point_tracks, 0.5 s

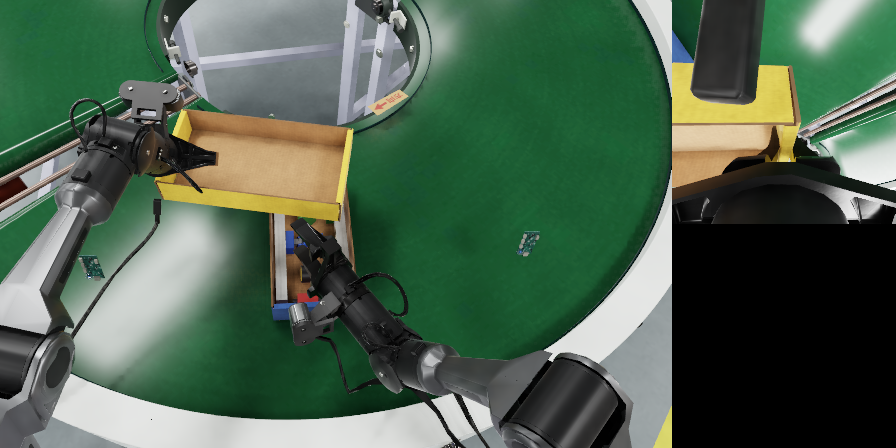R -49 24 778, -61 -68 40, -3 53 85, 72. L -255 -103 833, -3 -6 100, -100 -9 -3, 8. Camera 850, 5 -48 -88
0: (353.7, 302.4, 0.729)
1: (301.3, 223.8, 0.739)
2: (303.0, 255.7, 0.817)
10: (146.0, 151.7, 0.713)
11: (161.8, 156.4, 0.832)
12: (180.3, 158.1, 0.833)

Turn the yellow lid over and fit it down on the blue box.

0: (349.5, 302.4, 0.728)
1: (294.3, 224.9, 0.729)
2: (295.7, 254.4, 0.810)
10: (159.1, 147.5, 0.704)
11: (182.8, 151.0, 0.824)
12: (195.5, 153.2, 0.823)
